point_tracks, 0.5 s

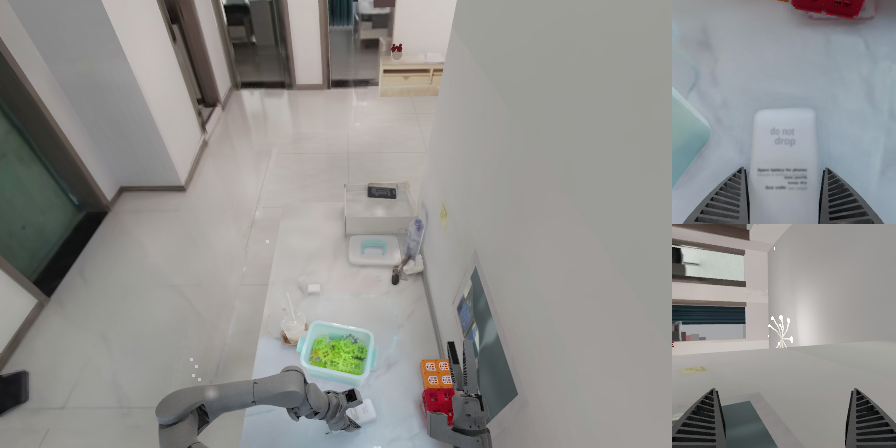R 303 299 851, -1 -94 34, -2 -34 -94, 119. L 57 635 1147, 41 52 75, 30 70 -65, 71. Camera 1292, -2 -70 -72
0: (465.6, 399.1, 0.810)
1: (450.5, 345.2, 0.916)
2: (468.5, 344.7, 0.785)
10: (338.7, 410.5, 1.057)
11: (357.9, 429.5, 1.118)
12: (348.6, 400.6, 1.177)

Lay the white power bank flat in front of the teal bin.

10: (332.1, 405.8, 1.057)
11: (350.7, 425.5, 1.117)
12: (345.0, 397.7, 1.172)
